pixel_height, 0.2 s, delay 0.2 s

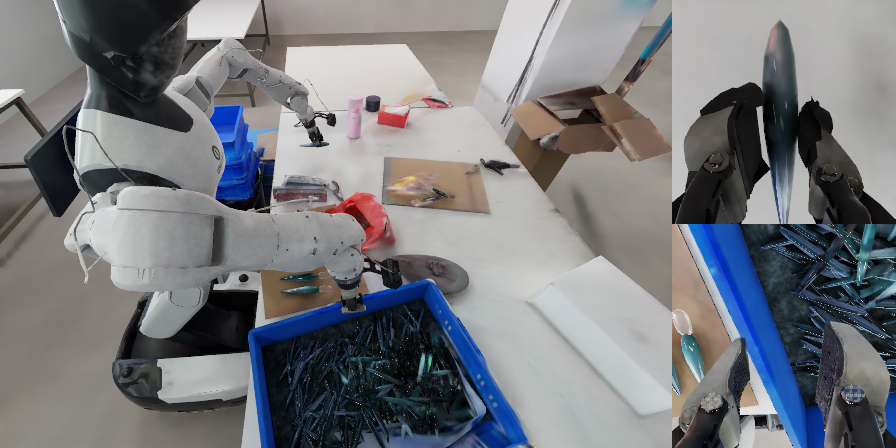R 46 693 370, 17 99 0, 5 0 -100, 40. L -87 790 1277, 30 95 11, 11 8 -99, 19. Camera 885, 0 73 68, 100 0 0

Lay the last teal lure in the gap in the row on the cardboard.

R354303192500500500501 L319141136498500496481
